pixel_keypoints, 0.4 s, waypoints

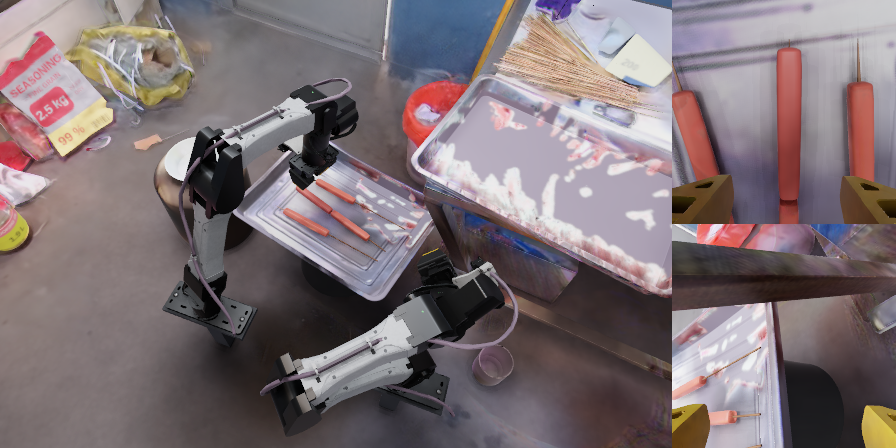R 220 96 919, 18 -42 89, 52 81 28, 61. L -61 -114 1091, -13 45 88, 66 -63 42, 45. Camera 1208, 0 -56 -83

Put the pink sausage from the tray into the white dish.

R609620500599548501615591499 L495439555496466548481487551
